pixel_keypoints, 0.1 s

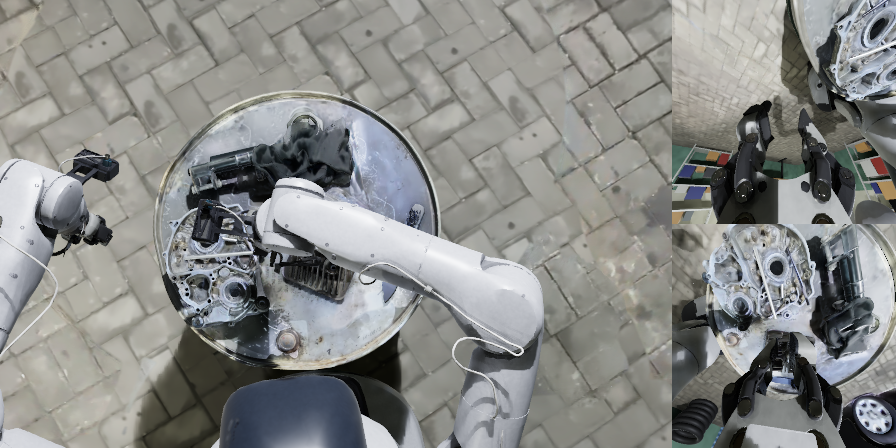R -140 14 1161, -34 10 94, 18 -97 16, 15. L -426 19 1155, -3 25 97, 94 35 -6, 34. Camera 1331, 0 -17 -98

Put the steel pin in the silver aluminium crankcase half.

done
